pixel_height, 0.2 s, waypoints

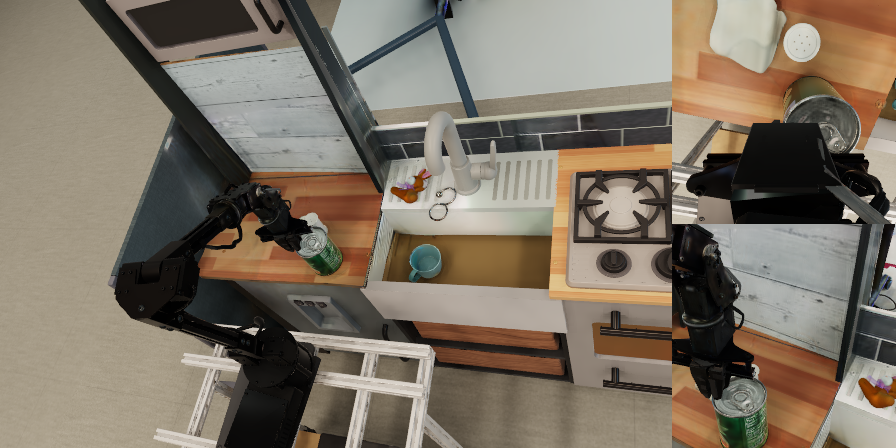R -406 773 531, -1 100 1, 100 1 -3, 5. Camera 860, -32 77 55, 92 38 0

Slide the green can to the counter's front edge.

R279245087503497497495
